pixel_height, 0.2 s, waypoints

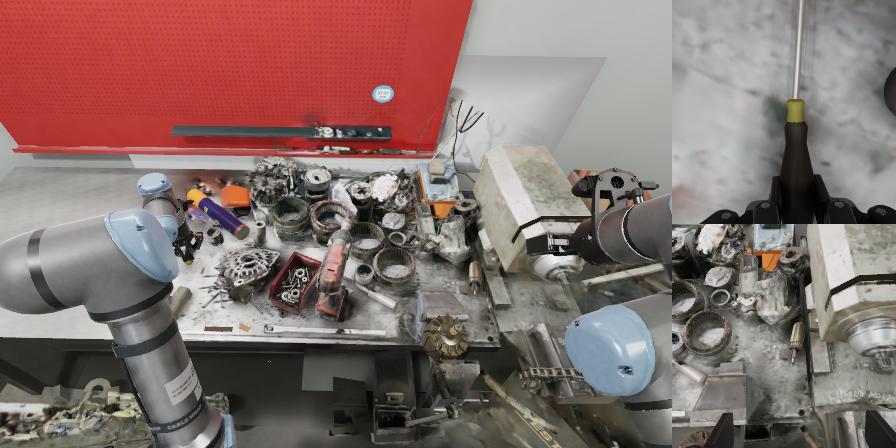R 410 518 406, 3 86 51, 100 -1 -4, 87. L -464 926 694, -1 100 0, 94 0 33, 25. Camera 959, 1 74 67, 100 -1 0

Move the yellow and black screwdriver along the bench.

L189259019499500500509
